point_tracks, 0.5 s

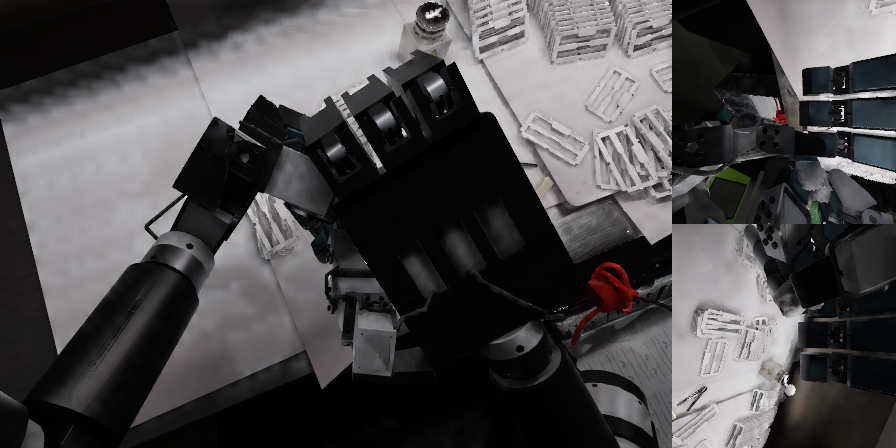R 13 -32 372, -7 -21 98, -10 97 20, 16, tips -112 -71 126, -97 -95 121, -67 -106 120, -45 -125 115. L 38 -16 374, 89 43 17, -12 -14 98, 16, tips -108 69 129, -97 97 123, -67 107 120, -45 126 114. Camera 547, 0 -29 -96
0: (371.5, 212.4, 0.254)
1: (353.0, 166.9, 0.368)
2: (348.5, 207.6, 0.375)
3: (-0.112, -0.071, 0.126)
4: (-0.097, -0.095, 0.121)
5: (-0.067, -0.106, 0.120)
6: (-0.045, -0.125, 0.115)
10: (252.5, 141.6, 0.354)
11: (374.8, 203.7, 0.392)
12: (383.8, 207.9, 0.356)
13: (-0.108, 0.069, 0.129)
14: (-0.097, 0.097, 0.123)
15: (-0.067, 0.107, 0.120)
16: (-0.045, 0.126, 0.114)

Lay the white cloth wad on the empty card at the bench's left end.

0: (371.5, 212.5, 0.254)
1: (355.7, 143.1, 0.364)
2: (346.1, 230.3, 0.379)
3: (-0.113, -0.061, 0.134)
4: (-0.120, -0.125, 0.135)
5: (-0.093, -0.142, 0.137)
6: (-0.070, -0.161, 0.129)
10: (252.5, 141.6, 0.354)
11: (374.9, 203.8, 0.391)
12: (383.7, 207.9, 0.357)
13: (-0.108, 0.069, 0.128)
16: (-0.046, 0.127, 0.114)
